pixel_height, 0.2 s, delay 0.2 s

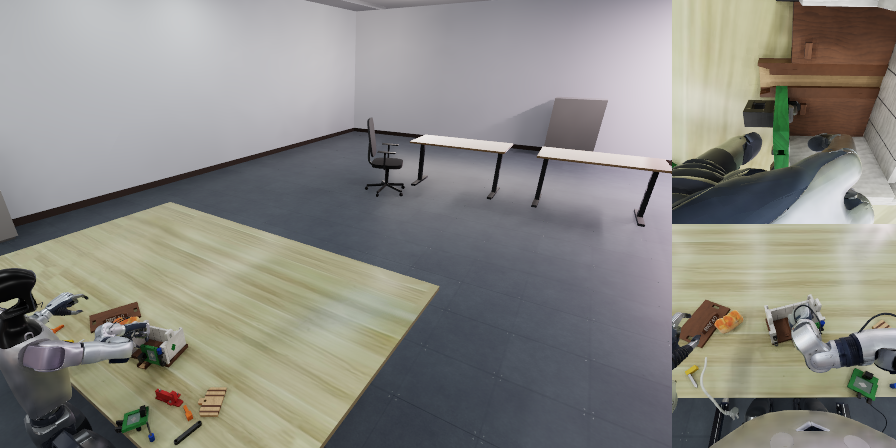R -757 1003 1107, 26 96 -7, 27 0 96, 33, tips -3 72 135, -1 119 133, -11 81 87, -26 81 86, -39 85 77. L -1025 895 1209, 61 60 51, 22 -75 62, 42, tips 0 70 136, -1 127 135, 12 82 88, 27 82 88, 40 85 79. Camera 1109, 0 41 91, 100 0 0

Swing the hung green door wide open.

R144347090499500501499t500500500i500500500m500500500r500500500 L083305214500500500504t500501500i500500500r500500500l500500500
